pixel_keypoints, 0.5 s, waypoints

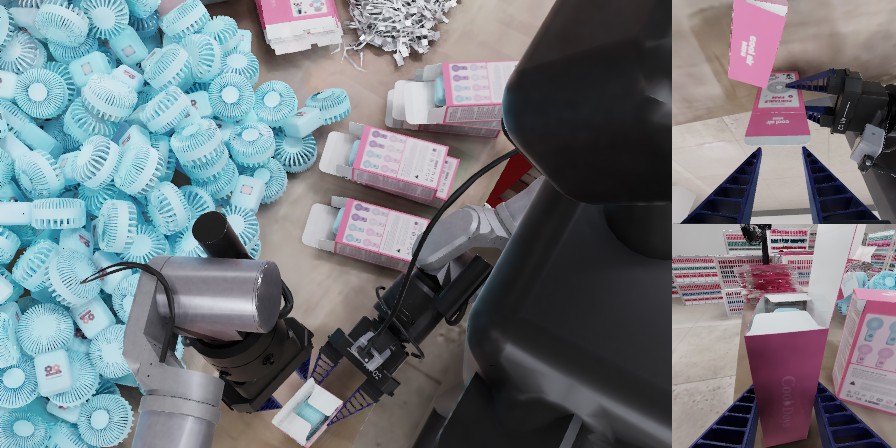R -24 268 1009, -67 74 -9, -74 -64 21, 47. L -59 208 875, 18 49 85, 68 -69 25, 42. Camera 1113, 0 -32 -95

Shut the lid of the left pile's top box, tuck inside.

R538683500489784505478767495 L442726526484747520454798521
